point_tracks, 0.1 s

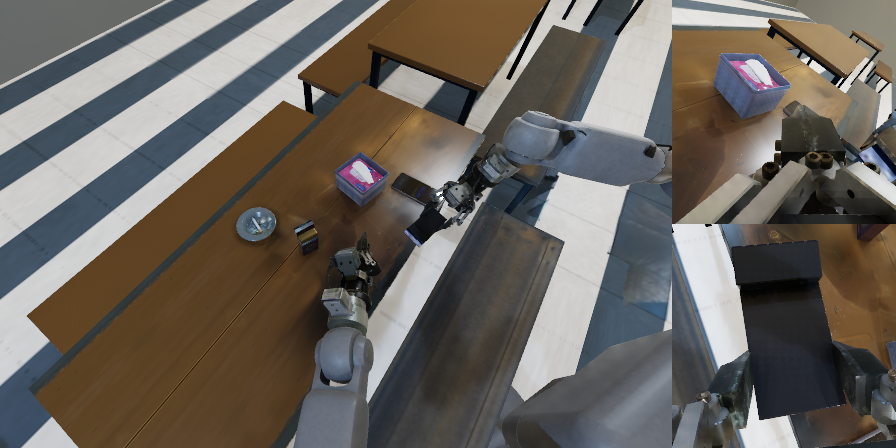R 246 -6 859, -49 57 66, -64 -75 18, 54. L 70 25 789, 18 -72 68, 89 -17 -42, 0. Camera 1225, 0 -52 -85
0: (464.6, 192.8, 0.780)
1: (440.0, 232.5, 0.853)
2: (420.6, 211.3, 0.866)
10: (358.5, 275.8, 0.708)
11: (369.1, 234.0, 0.785)
12: (361.3, 235.3, 0.793)

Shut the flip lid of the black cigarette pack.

0: (465.1, 192.0, 0.780)
1: (435.1, 225.5, 0.858)
2: (426.5, 216.0, 0.864)
10: (383.0, 290.2, 0.706)
11: (396.8, 245.6, 0.772)
12: (388.8, 246.0, 0.782)
